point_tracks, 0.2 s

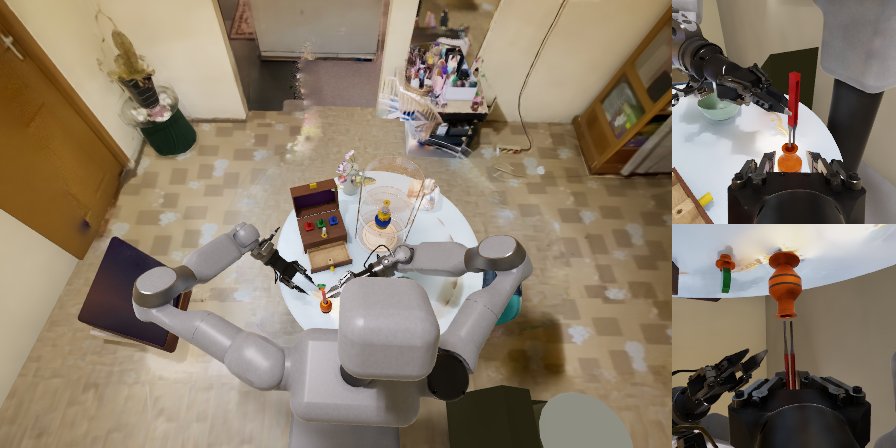R -31 248 1202, -90 44 0, 40 80 -44, 13. L -89 232 1242, 74 64 19, -54 74 -40, 39. Camera 1331, 0 -48 -88
0: (358.2, 280.7, 1.202)
1: (325.0, 291.9, 1.209)
2: (328.7, 300.3, 1.195)
10: (284.9, 268.4, 1.219)
11: (306.2, 296.1, 1.231)
12: (315.6, 282.5, 1.254)

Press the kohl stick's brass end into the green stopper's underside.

0: (358.3, 280.4, 1.201)
1: (325.1, 291.6, 1.208)
2: (328.6, 299.7, 1.194)
10: (284.9, 268.4, 1.219)
11: (306.1, 296.2, 1.230)
12: (315.7, 282.4, 1.255)
